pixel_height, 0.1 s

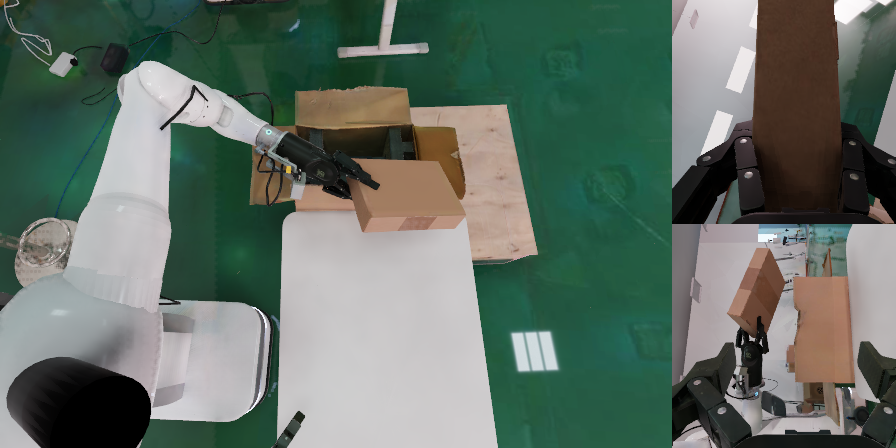R -77 897 -149, 60 0 80, 0 100 0, 94. L 79 779 329, 87 6 -49, -25 91 -32, 46. Camera 1122, 0 95 31, 100 0 0

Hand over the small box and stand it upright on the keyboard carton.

R301416225500500500501 L372166352490486515457
